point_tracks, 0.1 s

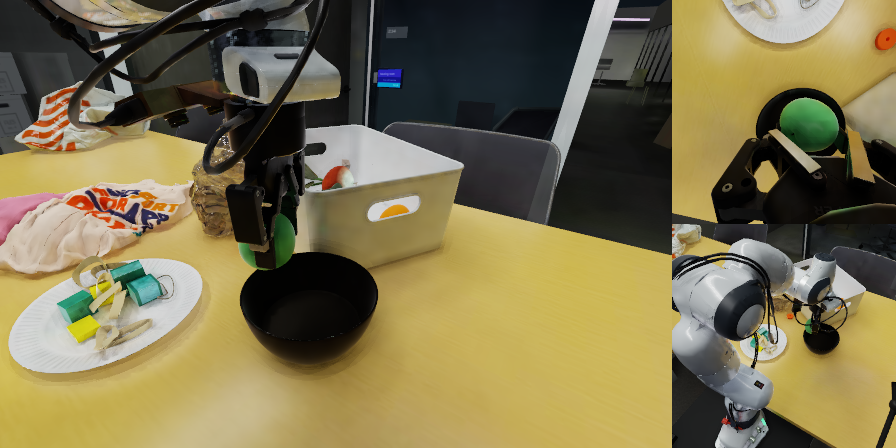R -68 24 389, 0 88 47, 23 -46 86, 69. Camera 332, 1 -88 -47
0: (268.7, 142.8, 0.332)
1: (261.8, 266.3, 0.350)
2: (291.3, 227.2, 0.427)

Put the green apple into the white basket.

0: (268.2, 140.6, 0.331)
1: (269.1, 254.6, 0.366)
2: (285.2, 233.7, 0.408)
